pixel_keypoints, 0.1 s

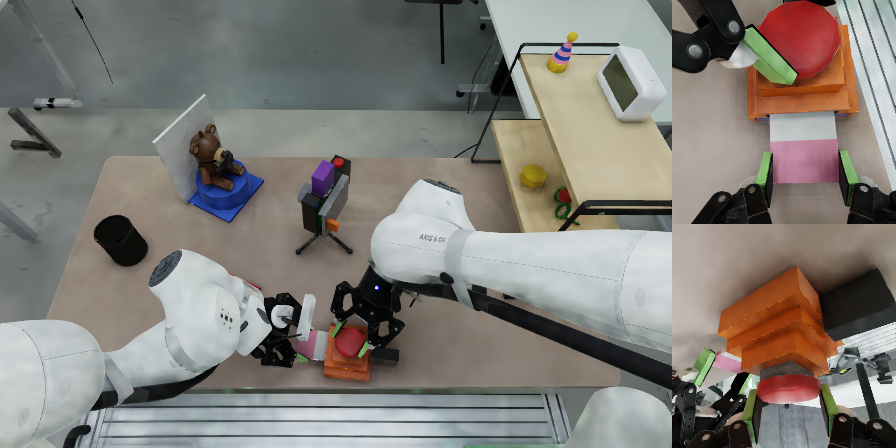R 26 223 794, -41 83 37, 79 53 -32, 56. L -64 242 849, 56 51 65, -15 84 -53, 57. Camera 879, 2 -53 -85

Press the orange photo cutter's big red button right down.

R541602501506666493520684509 L427646500465692512468664488
